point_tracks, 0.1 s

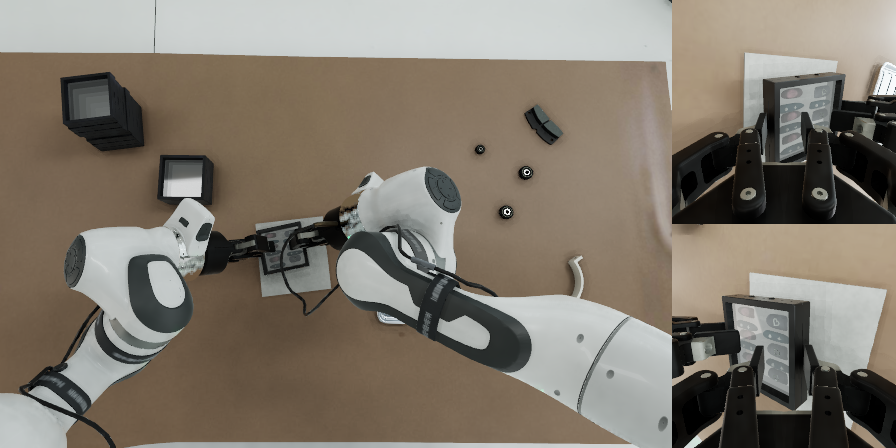R -67 37 836, -62 23 75, 76 -6 65, 34. L -142 49 838, 57 1 82, 79 -26 -55, 34. Camera 886, 3 -15 -99
0: (340.5, 229.3, 0.746)
1: (290.0, 244.3, 0.818)
2: (312.8, 241.9, 0.853)
10: (213.3, 252.4, 0.739)
11: (273.0, 246.2, 0.823)
12: (253.4, 252.7, 0.853)

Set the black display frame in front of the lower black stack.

0: (322.7, 229.6, 0.748)
1: (273.5, 244.8, 0.819)
2: (296.5, 242.5, 0.854)
10: (195.1, 251.9, 0.730)
11: (257.9, 246.2, 0.812)
12: (238.8, 252.0, 0.842)
